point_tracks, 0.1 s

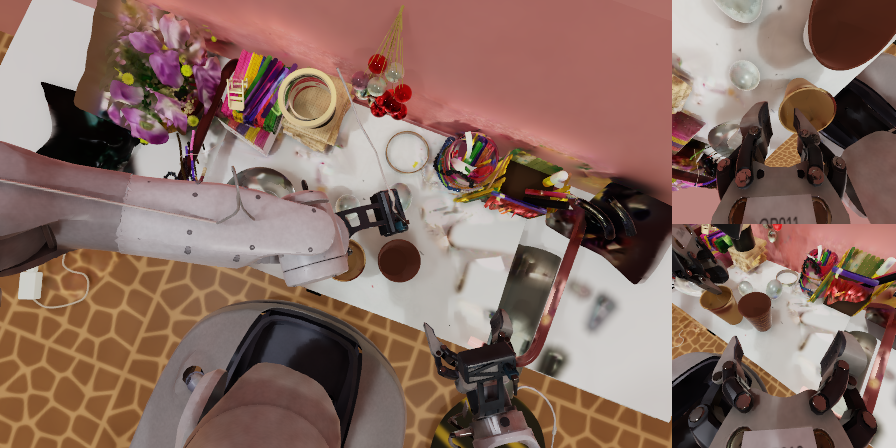R 196 144 707, -19 -86 47, 98 -20 2, 109. L 5 30 767, 17 5 98, 29 95 -10, 30. Camera 855, 0 -11 -99
0: (486.9, 394.5, 0.650)
1: (420.5, 323.9, 0.705)
2: (500.0, 306.8, 0.708)
10: (325.8, 240.5, 0.649)
11: (343.3, 255.4, 0.765)
12: (334.7, 227.7, 0.770)

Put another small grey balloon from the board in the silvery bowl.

0: (487.0, 394.5, 0.650)
1: (420.3, 324.0, 0.705)
2: (500.3, 306.7, 0.708)
10: (323.4, 237.4, 0.632)
11: (344.2, 259.6, 0.746)
12: (332.8, 219.3, 0.753)
